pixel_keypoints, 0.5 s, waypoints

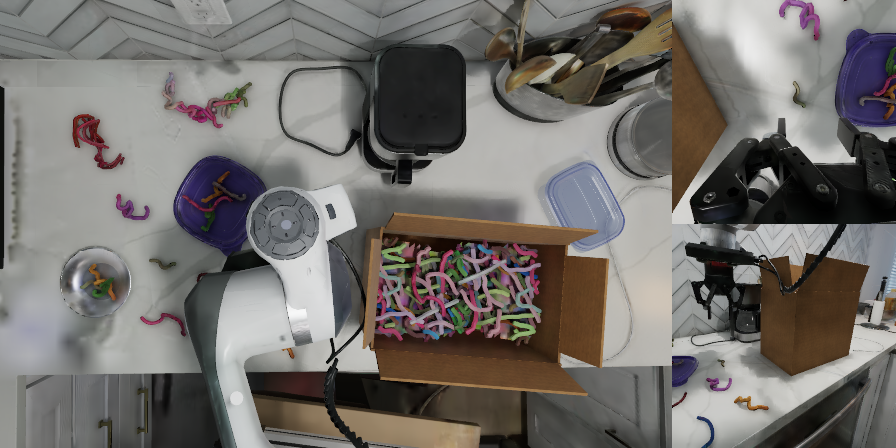R -75 9 808, -6 3 100, -91 -42 -4, 55. Camera 967, 3 -3 -100

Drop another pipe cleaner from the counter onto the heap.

R451508599472524583439496586
